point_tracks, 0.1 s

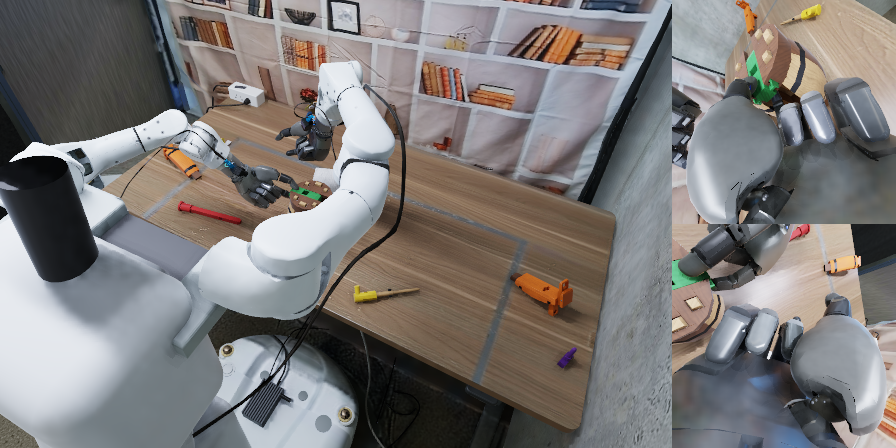R -145 -218 1229, -91 27 30, -40 -55 -73, 48, tips -66 -135 233, -63 -195 232, -28 -136 138, -7 -141 132, 7 -152 120. L -107 -85 1183, 90 33 -29, -2 69 72, 21, tips -62 152 219, -63 183 220, -32 148 126, -15 158 120, 5 162 111. Camera 965, 0 -68 -73
0: (322.9, 132.4, 1.193)
1: (290.1, 154.7, 1.254)
2: (278.3, 138.3, 1.205)
3: (-0.066, -0.135, 0.233)
4: (-0.063, -0.195, 0.232)
5: (-0.028, -0.136, 0.138)
6: (-0.007, -0.141, 0.132)
7: (0.007, -0.152, 0.120)
10: (259.0, 179.1, 1.217)
11: (296.9, 198.0, 1.198)
12: (296.3, 186.9, 1.168)
13: (-0.062, 0.152, 0.219)
14: (-0.063, 0.183, 0.220)
15: (-0.032, 0.148, 0.126)
16: (-0.015, 0.158, 0.120)
17: (0.005, 0.162, 0.111)

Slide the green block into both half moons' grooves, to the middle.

0: (323.0, 132.4, 1.193)
1: (290.4, 155.0, 1.255)
2: (278.2, 138.0, 1.204)
3: (-0.065, -0.136, 0.233)
4: (-0.063, -0.194, 0.232)
10: (261.4, 179.8, 1.215)
11: (299.3, 198.2, 1.194)
12: (298.8, 188.4, 1.168)
14: (-0.063, 0.184, 0.220)
